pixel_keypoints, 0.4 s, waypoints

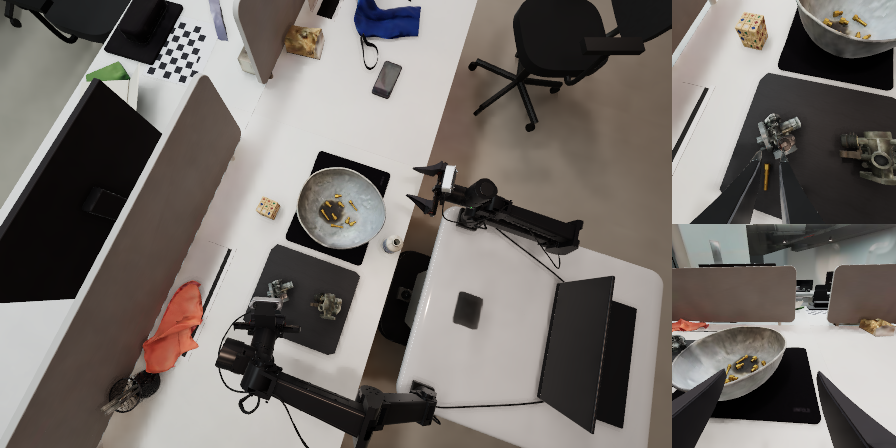R 237 -126 838, -96 -29 4, 29 -93 22, 88. L -179 233 783, 0 -51 86, 100 9 5, 18. Camera 967, 1 -20 -98

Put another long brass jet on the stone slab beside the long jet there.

R615455500 L464598519479557517462559526
